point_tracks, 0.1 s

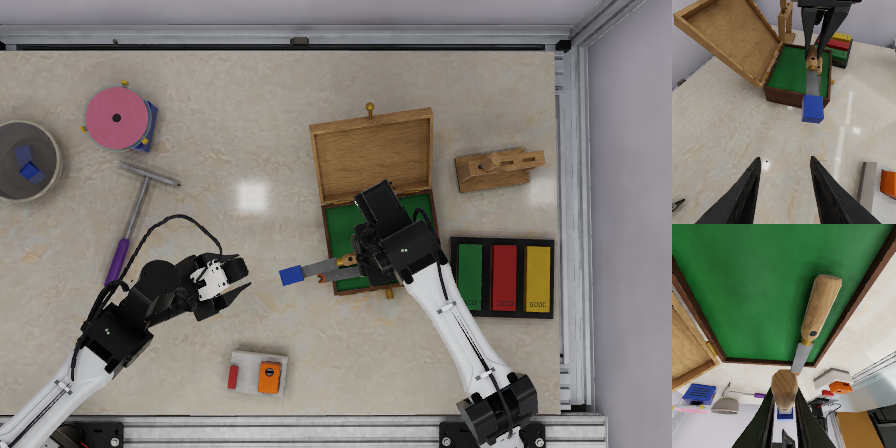R 45 55 1099, -30 13 94, 27 96 -4, 20. L -166 81 1074, 73 -29 63, 40 91 -5, 49. Camera 1230, 1 -5 -100
0: (388.4, 249.7, 0.986)
1: (359.0, 244.8, 1.100)
2: (365.2, 266.9, 1.098)
10: (175.6, 297.2, 0.999)
11: (246.1, 290.6, 1.073)
12: (230.1, 253.4, 1.076)

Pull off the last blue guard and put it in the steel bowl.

0: (388.4, 249.7, 0.986)
1: (360.6, 250.3, 1.099)
2: (363.7, 261.4, 1.099)
10: (191.2, 298.4, 1.024)
11: (259.6, 297.2, 1.096)
12: (247.0, 259.2, 1.100)
